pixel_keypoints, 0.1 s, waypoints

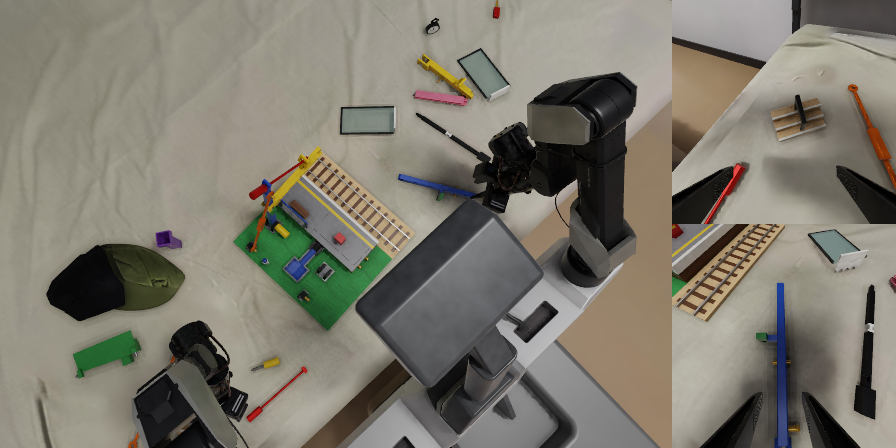R 312 -77 1041, -32 10 94, 28 -94 20, 33. L -238 363 936, -15 62 77, -92 -37 11, 94. Camera 1060, 0 -21 -98

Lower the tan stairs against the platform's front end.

R677433500638467500643430501 L365756503345777499399801503
